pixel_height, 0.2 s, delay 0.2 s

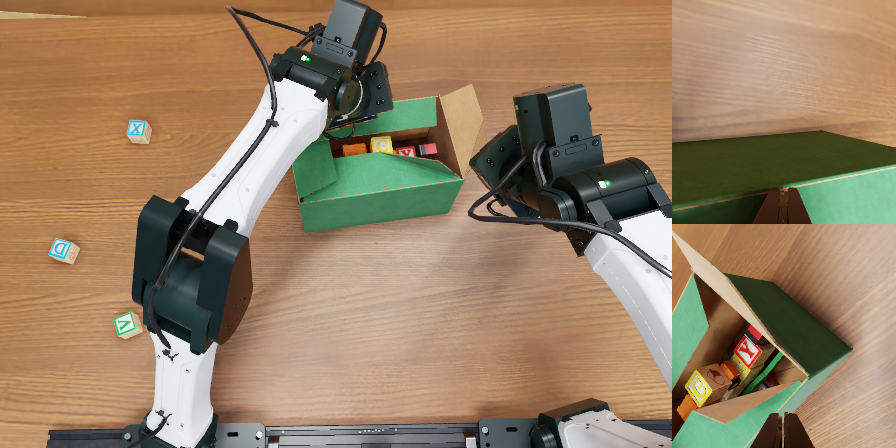R 191 664 306, -14 85 52, 65 47 -60, 0. L 38 728 442, 31 86 41, 92 -38 10, 0. Camera 882, -1 94 33, 100 1 0

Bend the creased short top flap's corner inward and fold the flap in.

R496177216497518495500 L368104150498499502500
